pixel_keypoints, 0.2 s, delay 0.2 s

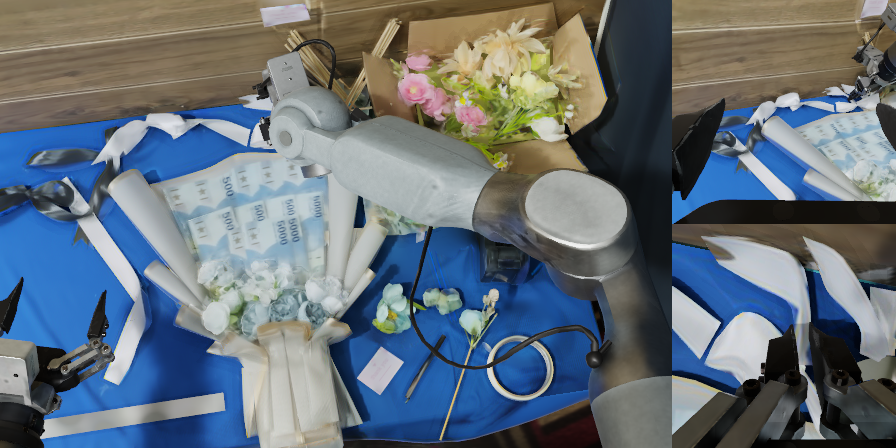R -81 -161 1295, -17 -15 97, 94 -33 12, 9. L -305 70 934, 12 -81 57, 99 11 -4, 92. Camera 1182, 0 -34 -94

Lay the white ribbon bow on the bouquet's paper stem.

R448339496425348495436338495
